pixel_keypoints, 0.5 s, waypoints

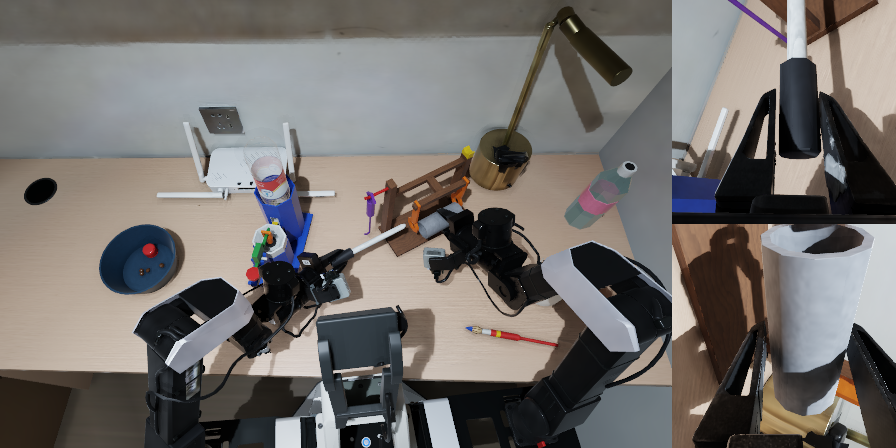R 227 -9 855, -37 -44 82, -28 -79 -55, 40. L 9 71 828, 67 -48 57, 37 88 31, 20. Camera 851, -5 -46 -88

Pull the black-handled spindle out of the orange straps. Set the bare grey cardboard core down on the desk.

R642564446607539455603510468 L467603501510557496506546503
